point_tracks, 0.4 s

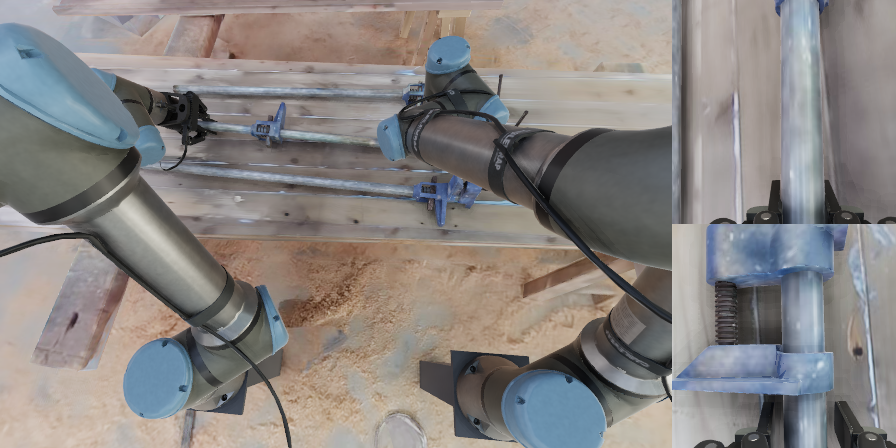R 266 -195 857, 22 37 90, -14 93 -35, 43. L -352 -274 901, 37 -3 93, -10 99 7, 26. Camera 758, -4 -36 -93
0: (437.9, 121.9, 0.749)
1: (435.2, 141.7, 0.868)
2: (434.5, 161.5, 0.846)
10: (175.8, 114.8, 0.790)
11: (210.8, 135.3, 0.903)
12: (212.1, 119.0, 0.899)

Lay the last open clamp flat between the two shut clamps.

0: (437.9, 120.5, 0.744)
1: (435.4, 137.4, 0.867)
2: (434.5, 164.0, 0.837)
10: (175.9, 114.8, 0.790)
11: (211.3, 130.7, 0.902)
12: (211.8, 123.5, 0.900)
